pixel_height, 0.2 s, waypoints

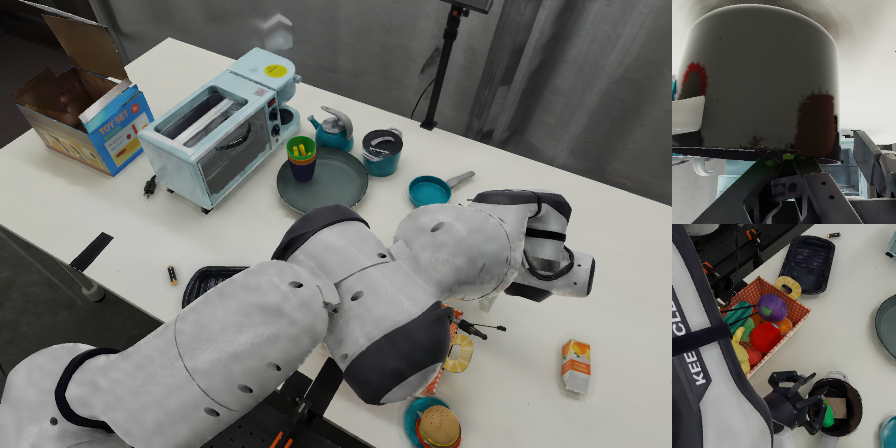R 192 789 530, -70 50 51, -59 0 -81, 36. Camera 871, 0 80 60, 100 0 0

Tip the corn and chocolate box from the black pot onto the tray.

R420247086500500501499
